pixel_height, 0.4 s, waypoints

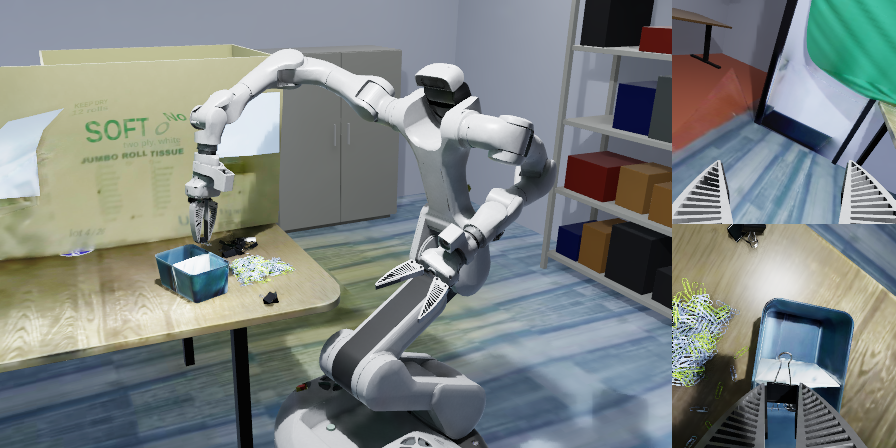R -386 659 1708, -11 99 -13, -58 -17 -80, 30. L 144 660 1297, -73 38 -57, -68 -30 67, 119. Base. Camera 816, 0 34 94, 100 0 0

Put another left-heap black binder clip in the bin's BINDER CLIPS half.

R176237146495516502483 L400301156 B500500500
